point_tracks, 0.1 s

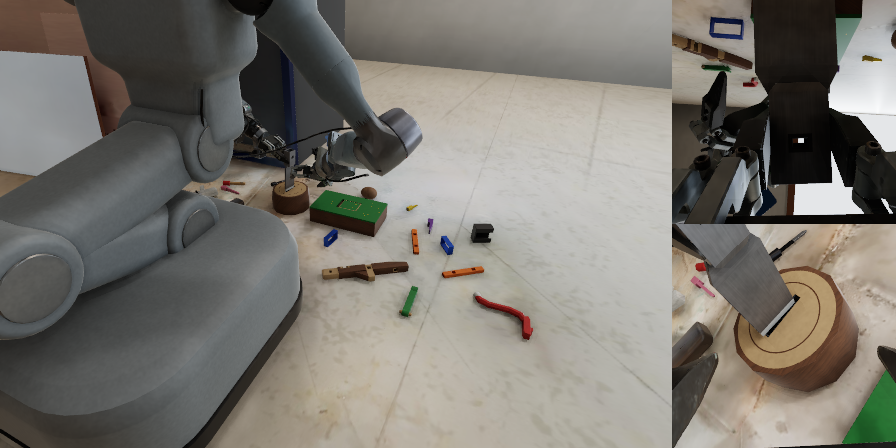R -110 -140 1345, -47 19 86, 88 20 43, 101. L -158 -219 1364, 75 65 -15, 50 -39 77, 33. Camera 755, 0 -83 -56
0: (318.8, 172.2, 1.242)
1: (286.8, 178.3, 1.319)
2: (319.6, 187.1, 1.372)
10: (264.9, 138.8, 1.383)
11: (294.5, 158.3, 1.385)
12: (285.3, 162.4, 1.344)

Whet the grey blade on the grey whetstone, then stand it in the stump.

0: (318.8, 172.3, 1.242)
1: (286.8, 178.3, 1.319)
2: (319.6, 187.1, 1.371)
10: (265.7, 139.0, 1.386)
11: (292.6, 159.4, 1.375)
12: (289.2, 161.0, 1.360)
